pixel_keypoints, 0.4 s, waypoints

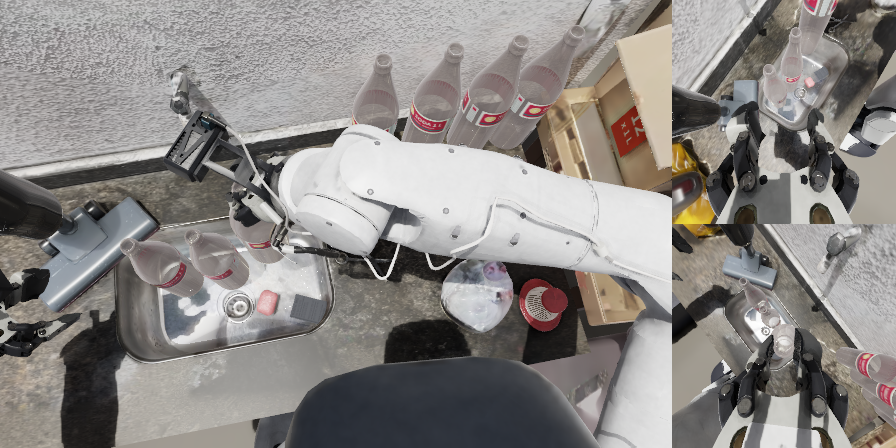R -129 -47 609, -61 -7 79, 44 -86 27, 26. L -399 108 658, 55 -32 77, 69 69 -21, 63. Camera 1053, 0 -30 -95

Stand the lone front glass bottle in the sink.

R456474651411476636418460624 L134676500242646499208580501
